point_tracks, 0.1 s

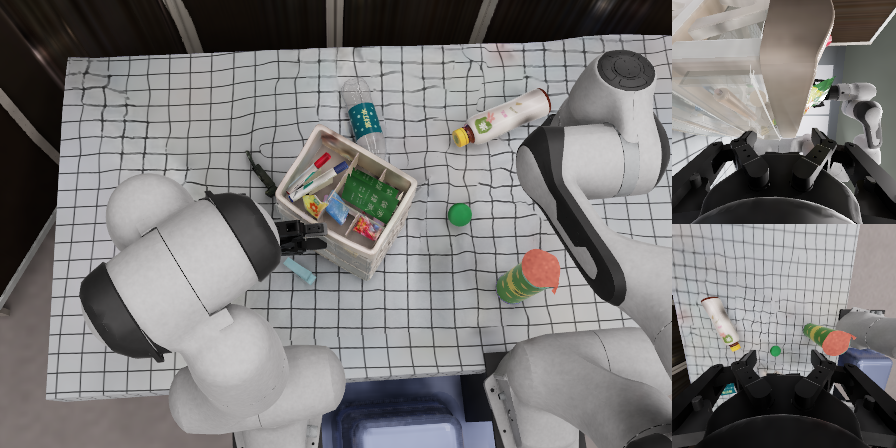R 360 -80 1128, 1 33 94, 9 94 -33, 85. L -22 22 1197, 100 -8 5, 3 -29 -96, 85. Camera 1352, 0 -29 -96
0: (571.9, 144.7, 1.015)
1: (543.1, 148.4, 1.145)
2: (555.2, 205.3, 1.110)
10: (256.4, 241.9, 1.191)
11: (323.8, 228.0, 1.147)
12: (323.2, 244.0, 1.248)

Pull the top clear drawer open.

10: (246.1, 251.6, 1.172)
11: (313.4, 236.1, 1.126)
12: (314.9, 252.0, 1.226)
